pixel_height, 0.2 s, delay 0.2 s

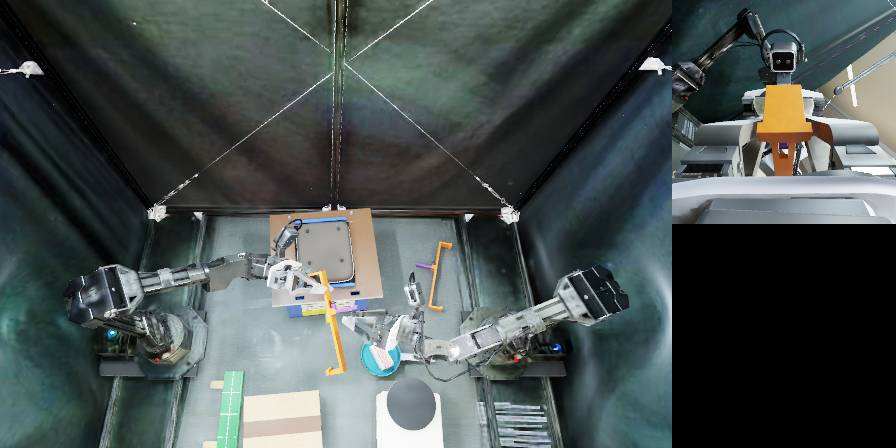R 51 887 216, -89 22 40, -38 -84 -39, 41. L -6 883 278, 91 -26 -32, -37 -84 -39, 23. Camera 1238, 2 90 45, 100 -2 0

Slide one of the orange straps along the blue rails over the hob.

R341313348499501501501 L326289355500500500477
